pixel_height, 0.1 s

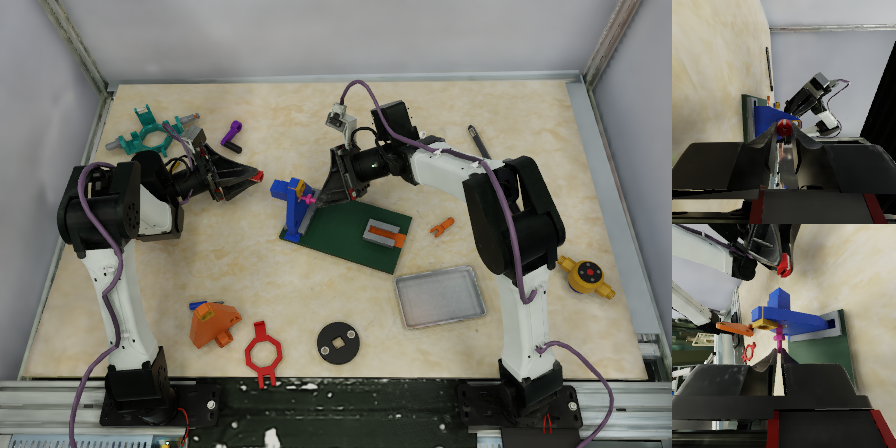R -61 851 530, -92 39 -3, 27 69 67, 7. L -199 855 593, 91 -1 42, -1 -100 -1, 22. Camera 953, -3 87 49, 100 4 0

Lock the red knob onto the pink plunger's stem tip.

R324197103512499496493 L248178094498501499478
